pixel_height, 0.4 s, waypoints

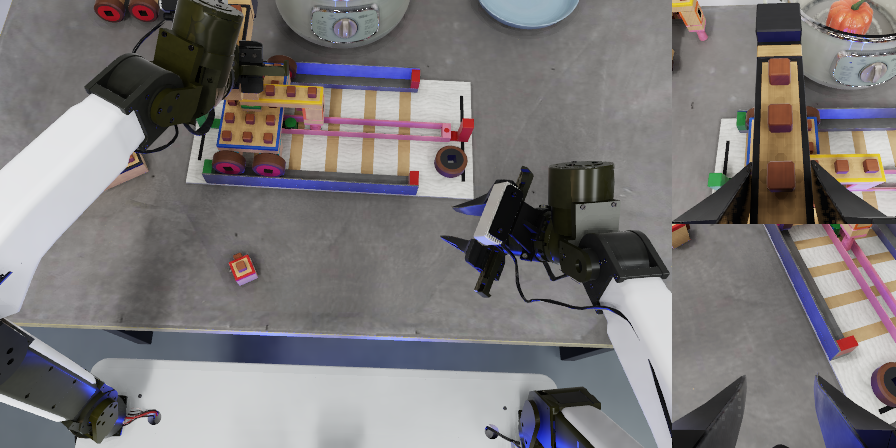R 153 662 248, -63 68 37, 42 -10 90, 39. L -140 573 445, 5 69 72, 100 -1 -6, 31. Camera 795, -1 94 35, 100 1 0

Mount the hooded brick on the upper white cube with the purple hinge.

R455225133500500500500 L237081192487501508469
